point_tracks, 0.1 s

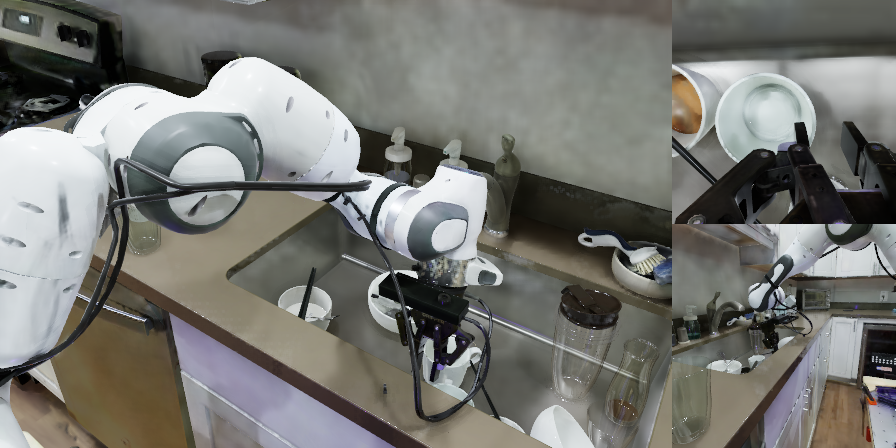R 151 245 917, -11 95 29, -80 -26 54, 30. Camera 623, 0 -85 -53
0: (438.0, 305.0, 0.882)
1: (439.5, 375.8, 0.903)
2: (412.9, 363.6, 0.931)

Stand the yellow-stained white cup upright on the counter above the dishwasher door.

0: (439.9, 306.1, 0.880)
1: (442.6, 375.9, 0.905)
2: (415.7, 364.0, 0.931)
